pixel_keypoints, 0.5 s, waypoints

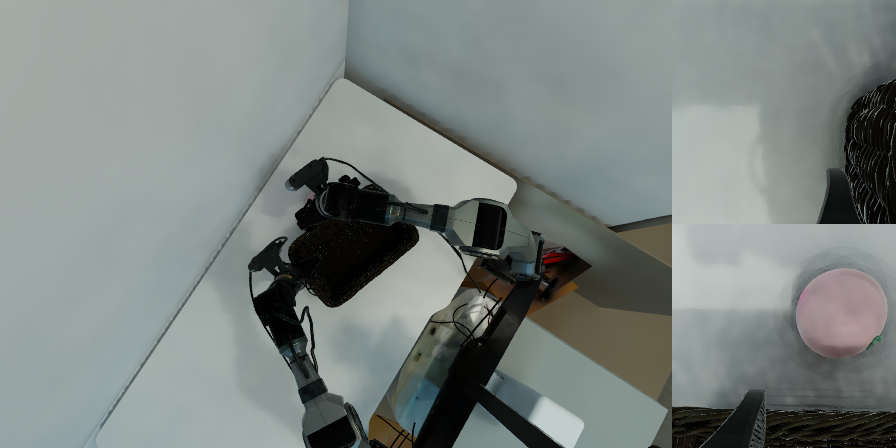R -29 -48 931, -16 -4 99, 78 -62 10, 100. L -91 110 972, 13 -19 97, 76 -61 -22, 40. Camera 1070, 0 -13 -99

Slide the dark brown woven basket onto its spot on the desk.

R495469500 L453588504468560508462567499
